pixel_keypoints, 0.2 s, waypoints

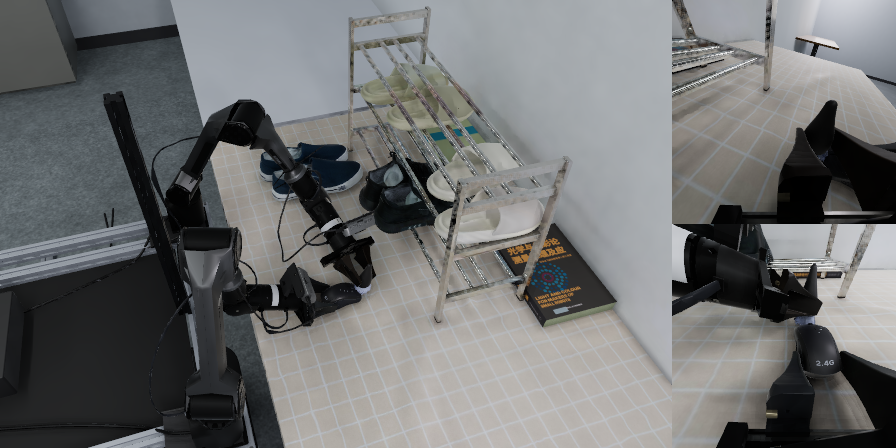R -20 169 1252, 87 8 49, 31 68 -66, 51. L 64 120 1256, 51 82 -26, -79 33 -52, 35. Camera 1037, 0 -69 -72

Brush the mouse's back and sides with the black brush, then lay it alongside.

R443610500490603489493619511 L499499483515570484522567471
